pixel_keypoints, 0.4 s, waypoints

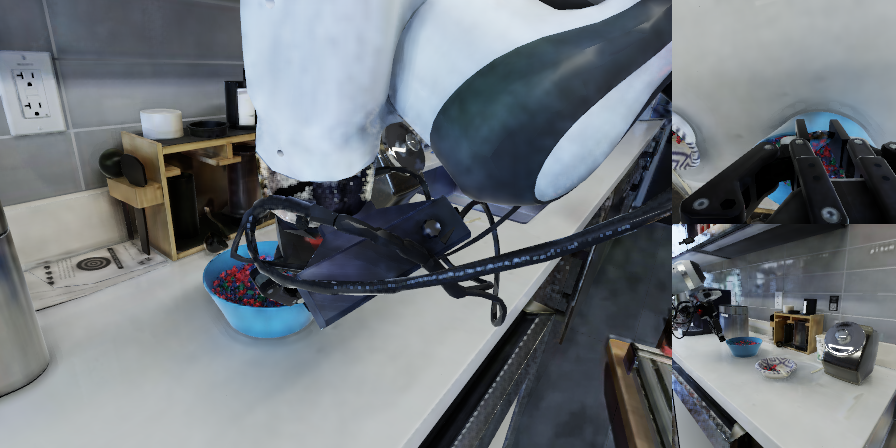R -21 78 445, -3 64 77, -82 42 -38, 23. Camera 339, 5 -91 -40

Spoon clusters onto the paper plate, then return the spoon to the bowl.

R487519504508594516457638491
